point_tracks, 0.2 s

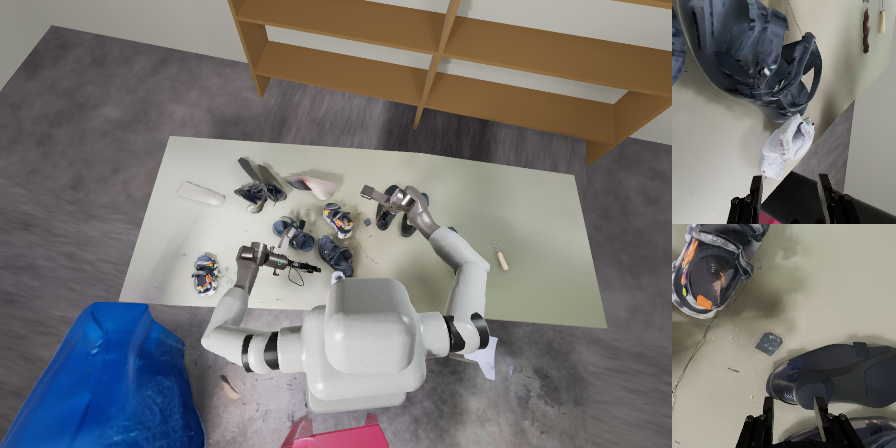R 199 -47 1406, -17 15 97, 48 -85 22, 38. L -90 193 1340, 80 30 52, 58 -18 -79, 52. Camera 1435, -2 -35 -94
0: (391.3, 207.7, 1.289)
1: (378.9, 218.8, 1.399)
2: (384.9, 207.5, 1.412)
10: (288.8, 263.9, 1.278)
11: (318.8, 270.0, 1.312)
12: (309.7, 271.2, 1.369)

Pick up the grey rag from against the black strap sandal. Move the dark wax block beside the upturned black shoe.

0: (387.8, 209.4, 1.295)
1: (375.1, 219.1, 1.407)
2: (382.7, 208.9, 1.418)
10: (292.1, 268.7, 1.283)
11: (321.9, 275.3, 1.315)
12: (313.1, 276.5, 1.371)
